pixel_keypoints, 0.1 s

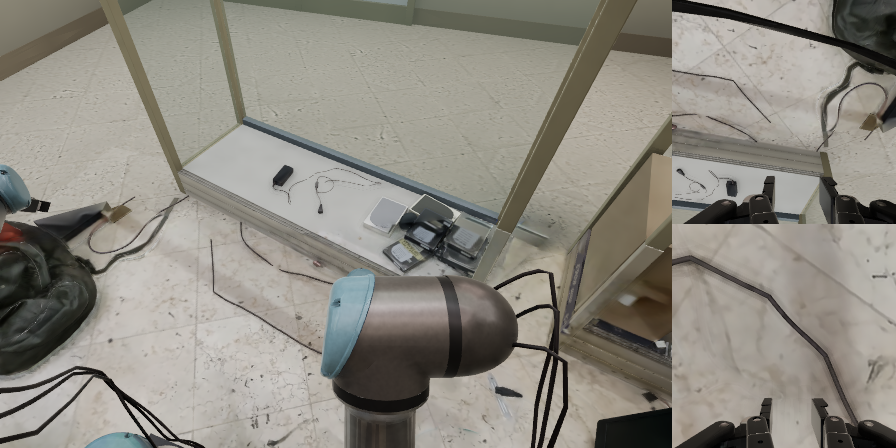R 59 336 1089, 0 66 75, -68 55 -49, 36. L -644 -43 809, 20 12 97, -95 -24 22, 40. Camera 1088, 0 -66 -75

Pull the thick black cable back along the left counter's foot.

R533634456535654461527674462 L143453500192466499211474501
